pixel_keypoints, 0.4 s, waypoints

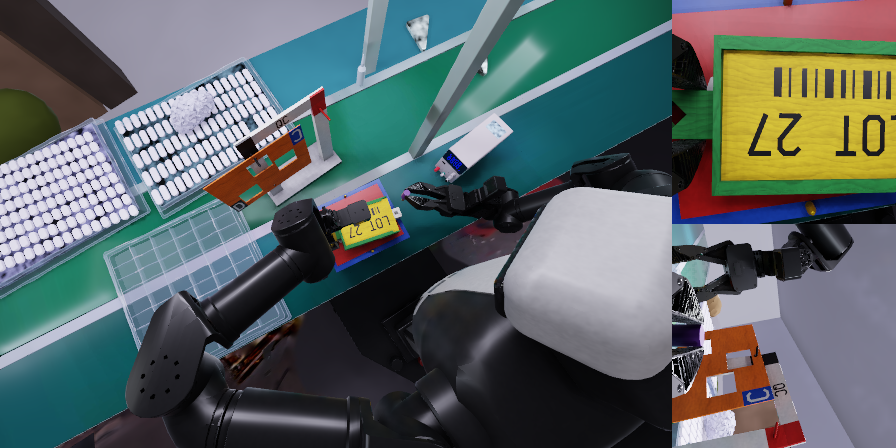R 204 -85 745, -96 -13 -24, 3 -93 37, 18. L -10 33 804, 19 12 97, 32 93 -18, 38. Camera 927, 0 -19 -98

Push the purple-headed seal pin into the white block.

R605468507569479508568469494 L487511500498521504496512496
